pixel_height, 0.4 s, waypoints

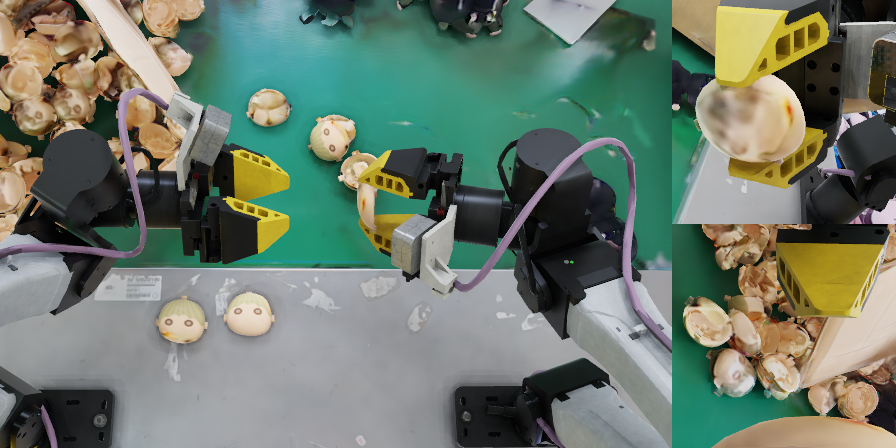R 76 677 223, -94 25 21, -7 -77 63, 50. L -19 653 212, 100 1 1, 1 -65 -76, 74. Camera 849, 6 96 28, 100 -6 0

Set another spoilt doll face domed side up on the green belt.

R371199196510495512490 L278201197500500500501
